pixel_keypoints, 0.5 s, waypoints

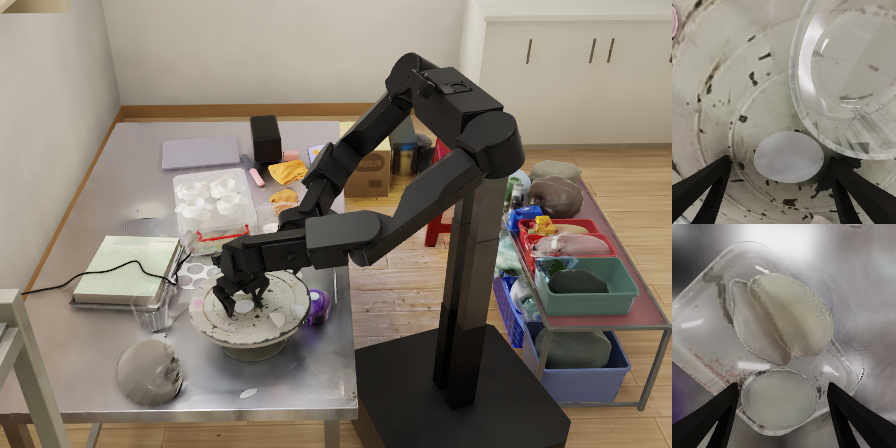R -142 140 2034, -8 83 55, -13 -56 82, 69. L -229 199 1734, -3 81 58, 73 -38 57, 76. Camera 1278, 0 -83 -56

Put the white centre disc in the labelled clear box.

R454523500453585503451561498 L405564503421609501394631506
